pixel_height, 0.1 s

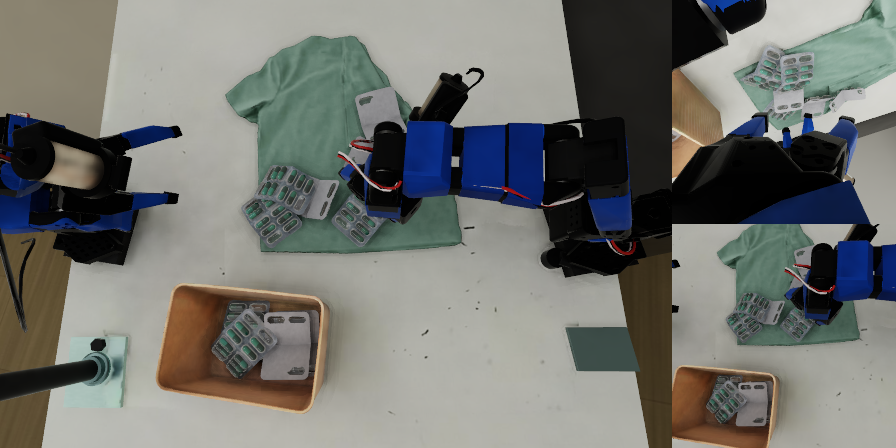R 26 446 131, 7 100 -1, 74 -6 -67, 70. L -203 363 140, 67 74 7, 19 -26 95, 59. Camera 498, -7 97 24, 100 7 0

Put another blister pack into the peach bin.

R382207045500500500501 L167179135500500500499
